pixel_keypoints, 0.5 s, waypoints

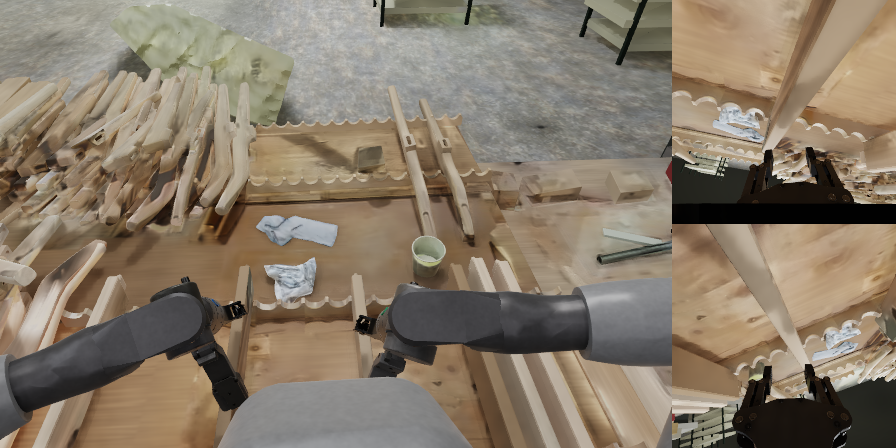R 70 184 763, -9 28 96, -95 -32 1, 41. L -196 167 801, -4 21 98, -92 36 -12, 42. Camera 790, 0 -76 -65

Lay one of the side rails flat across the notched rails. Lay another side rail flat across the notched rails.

R541682492550691492516693489 L378662472377677472411673467
